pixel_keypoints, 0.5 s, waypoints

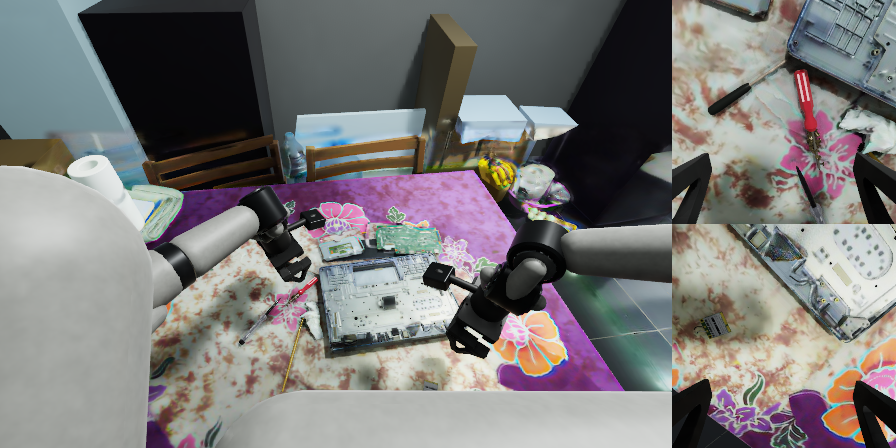R 237 189 603, -8 64 76, 59 -58 56, 89. L -104 92 753, 18 59 79, 57 59 -57, 90. Base. Camera 695, 0 -69 -72

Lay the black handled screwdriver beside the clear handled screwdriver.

R659608501618691501640623501 L438516500468587497444536502 B525498500
